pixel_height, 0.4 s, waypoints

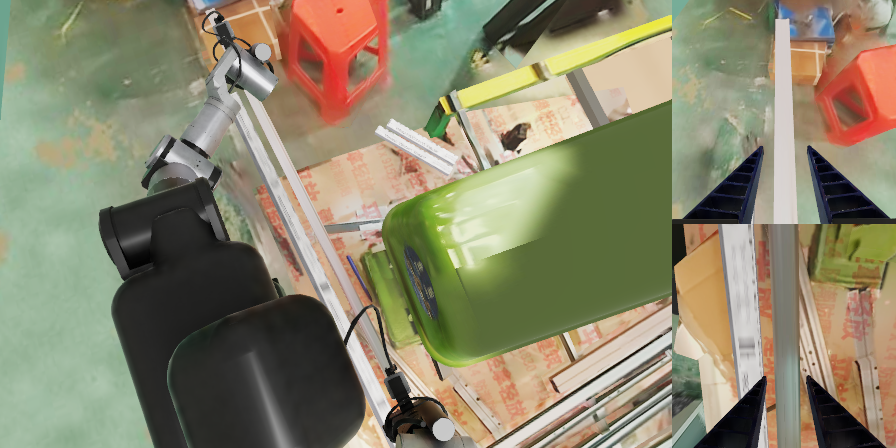R 157 1037 -204, -5 99 12, 90 -1 43, 41. L -263 1103 658, -27 78 57, 90 -1 43, 46. Camera 1157, 0 98 19, 100 0 0

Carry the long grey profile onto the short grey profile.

R409408123500500500501 L239065057501500500500
